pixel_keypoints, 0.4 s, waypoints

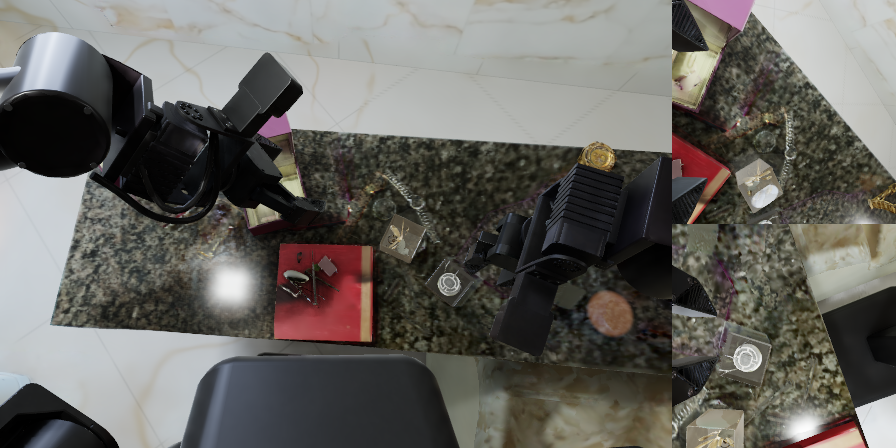R 230 71 642, 0 29 96, -91 -39 12, 37. L -49 -61 628, 46 4 89, 59 73 -34, 103. Camera 742, 0 -29 -96

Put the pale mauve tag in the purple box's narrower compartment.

R686543500669581500635560500 L484514578519582591464504566
